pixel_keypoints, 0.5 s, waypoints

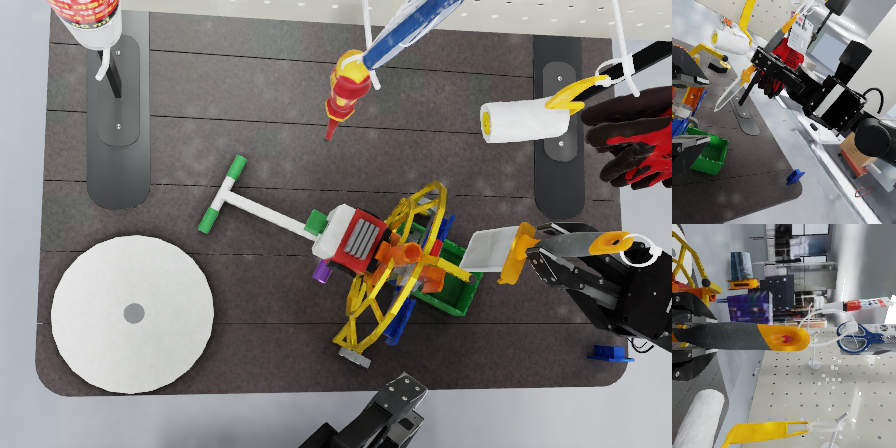R 200 20 645, -87 -48 -15, 44 -87 20, 20. L 65 166 632, 68 -50 53, 1 73 68, 44. Camera 856, 19 -11 -98

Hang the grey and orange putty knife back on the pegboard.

R832655458712612472718580464 L490751372618773349622653400
